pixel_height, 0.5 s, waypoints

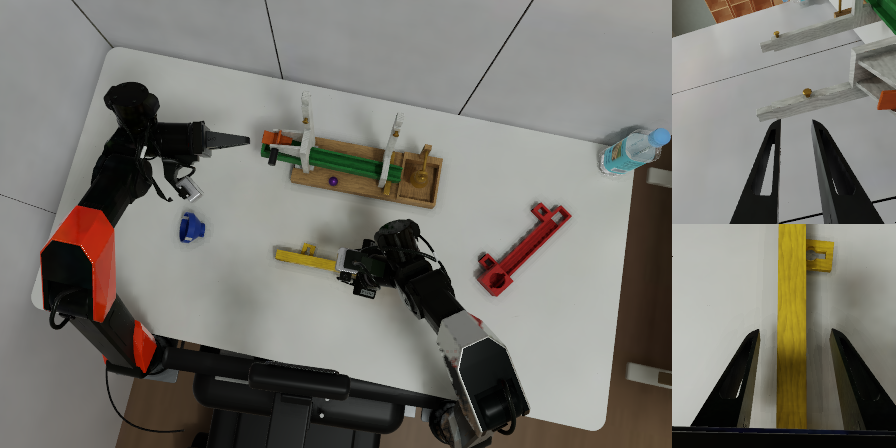R 25 1007 92, -70 70 15, 21 0 98, 44. L -154 807 290, 99 11 3, -11 96 24, 21. Camera 1047, 1 98 18, 100 -1 0

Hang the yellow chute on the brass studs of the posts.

R334266016501499499501 L243139239500500500501
